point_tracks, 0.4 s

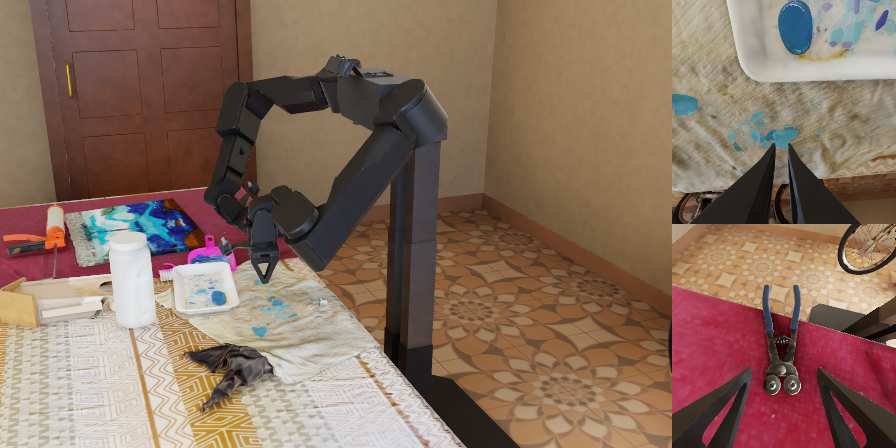R -244 14 2191, 55 52 65, 62 27 -74, 74. L -174 131 1777, 1 94 35, -21 -34 91, 13. Base. Camera 805, 0 -94 -34
0: (229.0, 207.4, 2.113)
1: (246.6, 224.5, 2.226)
2: (263.3, 233.0, 2.157)
10: (262.5, 232.0, 1.734)
11: (263.8, 275.0, 1.792)
12: (265.4, 280.6, 1.762)
base: (0.000, 0.000, 0.000)

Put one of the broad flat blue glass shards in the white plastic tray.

0: (229.0, 207.4, 2.113)
1: (246.5, 224.4, 2.227)
2: (263.5, 233.1, 2.156)
10: (241.3, 229.1, 1.753)
11: (243.4, 271.9, 1.810)
12: (244.3, 277.2, 1.781)
